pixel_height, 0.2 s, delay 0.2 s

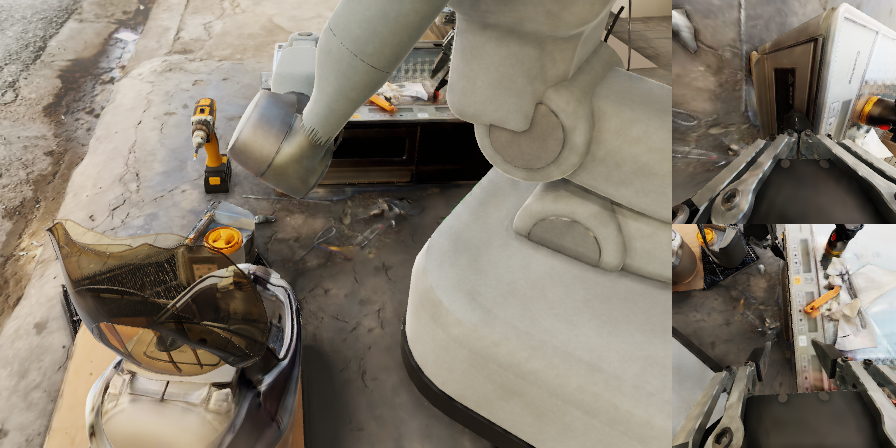R 216 504 1073, -47 88 -2, -4 0 100, 59. L -61 637 1061, -2 85 53, -4 -53 85, 0. Camera 795, 0 65 76, 100 0 0

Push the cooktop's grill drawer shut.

R436081291500500500501 L309137164501500501500
